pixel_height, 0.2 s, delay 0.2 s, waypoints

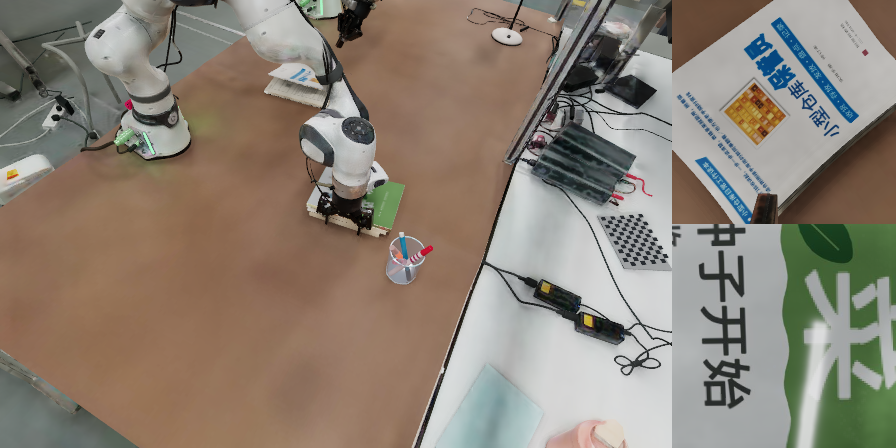R 86 875 649, 1 100 3, 95 0 -32, 88. L 69 731 1339, -43 89 -17, -50 -7 86, 0. Camera 881, 6 80 60, 100 -8 0

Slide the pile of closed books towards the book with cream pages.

R350211007497502501500 L348048151497478504501
